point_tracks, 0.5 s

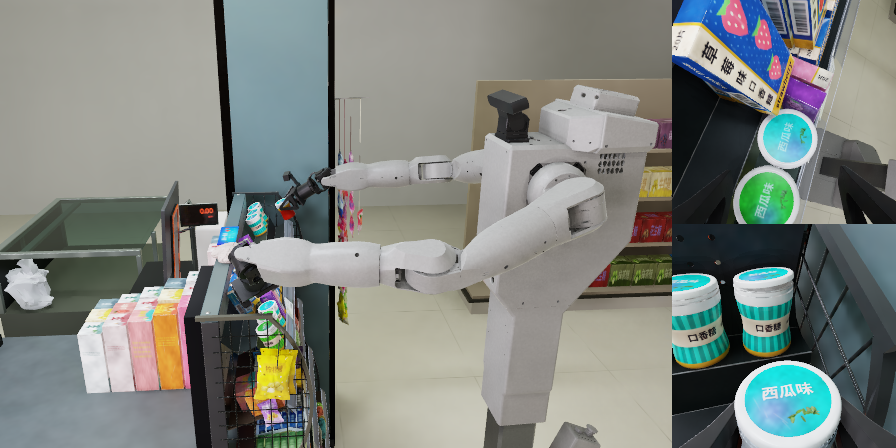R -208 -77 2348, -80 47 36, 14 -45 88, 53. L -201 189 1570, 6 48 87, 83 -51 22, 65. Base. Camera 846, 0 -94 -34
0: (307.5, 189.8, 2.304)
1: (281.7, 208.5, 2.316)
2: (285.6, 200.8, 2.380)
10: (252.0, 276.8, 1.465)
11: (274.1, 286.6, 1.579)
12: (246.5, 303.6, 1.561)
base: (0.000, 0.000, 0.000)

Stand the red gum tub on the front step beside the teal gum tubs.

0: (307.5, 189.5, 2.305)
1: (282.1, 207.5, 2.322)
2: (285.4, 201.1, 2.376)
10: (253.3, 280.3, 1.476)
11: (275.3, 289.8, 1.590)
12: (247.6, 306.9, 1.571)
